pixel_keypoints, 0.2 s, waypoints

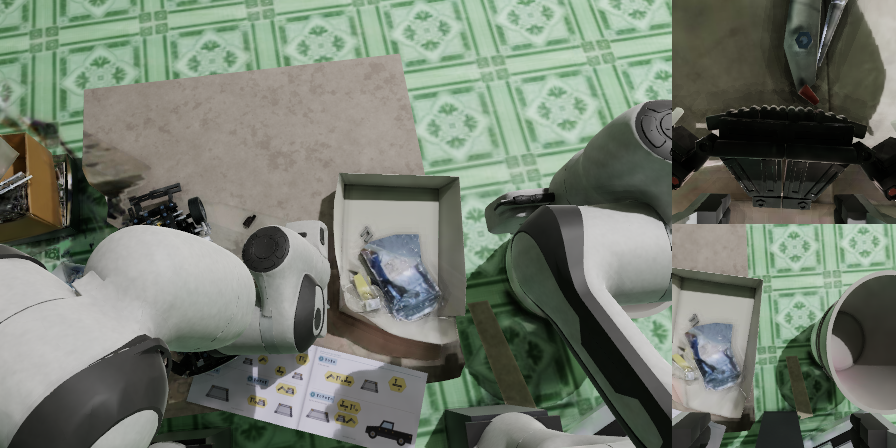R 294 0 705, 2 28 96, 100 -9 1, 78. L -22 115 958, 26 29 92, 1 -96 29, 57. Camera 989, 0 -29 -96

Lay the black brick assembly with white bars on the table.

L461549484483543485482600487
